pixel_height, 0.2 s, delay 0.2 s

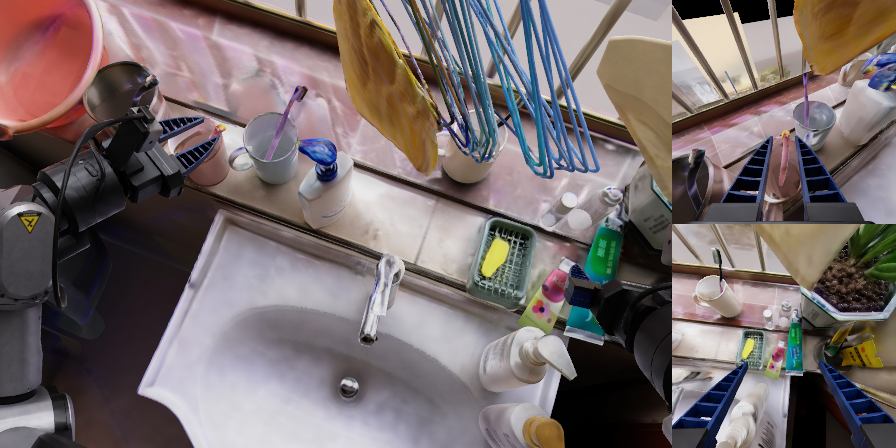R 342 659 158, 15 81 57, 97 -1 -24, 102. L -194 735 400, 70 34 63, 64 9 -76, 32. Camera 859, 0 94 33, 100 0 0

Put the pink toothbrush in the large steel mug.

L208132119500500500499
